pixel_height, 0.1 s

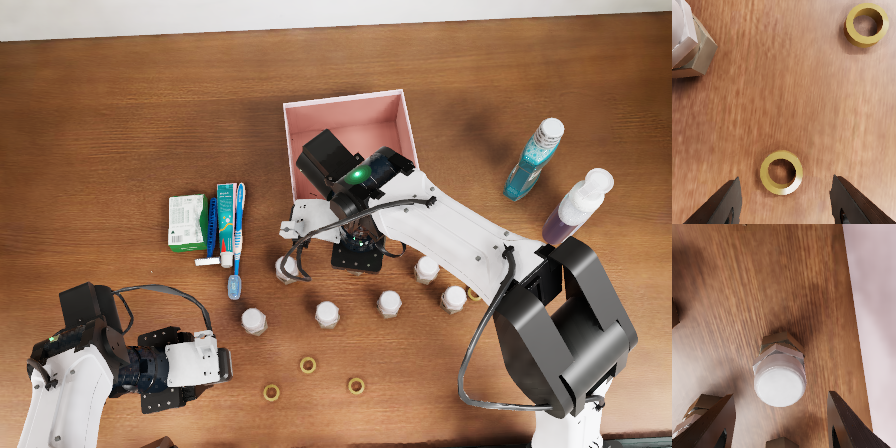R 12 820 291, -3 100 4, 13 -4 99, 44. L -206 860 126, 46 88 13, 17 5 -98, 43. Camera 894, -2 93 37, 100 2 0

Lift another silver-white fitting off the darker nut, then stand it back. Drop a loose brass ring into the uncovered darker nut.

R356249074500500500501 L204369034501500499501
